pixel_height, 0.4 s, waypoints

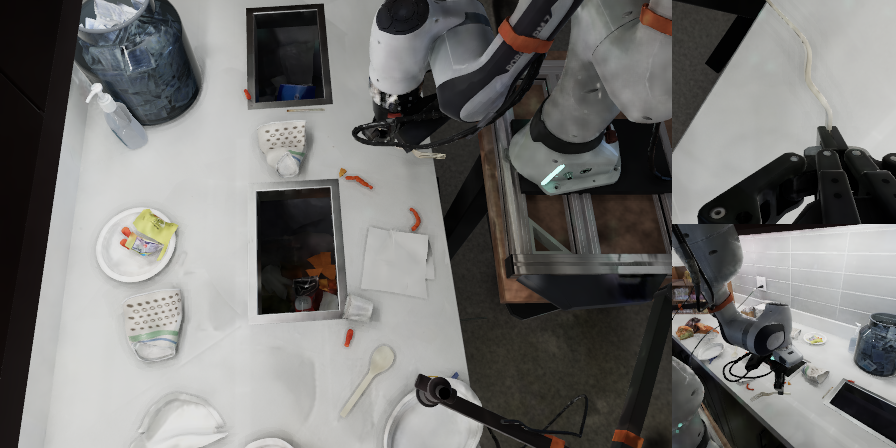R 107 843 509, 5 100 5, -77 7 -63, 3. Camera 904, 0 93 36, 100 0 0

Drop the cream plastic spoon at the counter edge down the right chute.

R332082067498515503497
